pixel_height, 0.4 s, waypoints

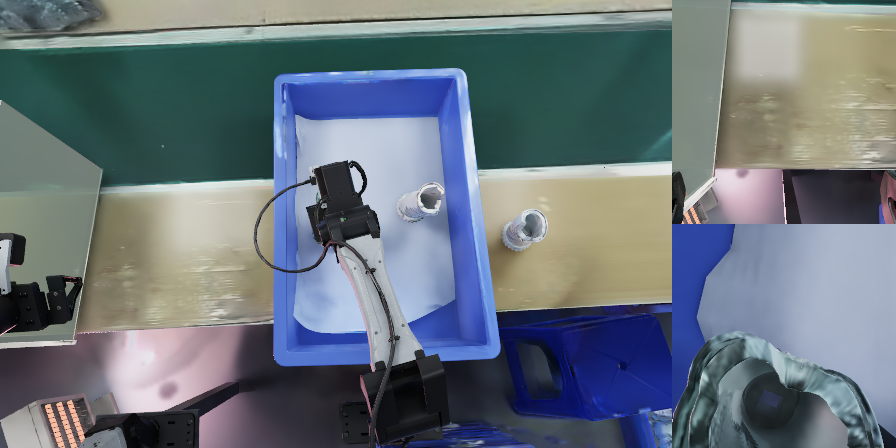R -7 838 235, -13 93 35, 95 2 30, 55. L -445 651 70, -2 89 46, 100 -2 7, 98. Camera 965, 0 97 25, 100 0 0

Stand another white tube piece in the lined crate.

R334214118501501498459 L042286315500500500500
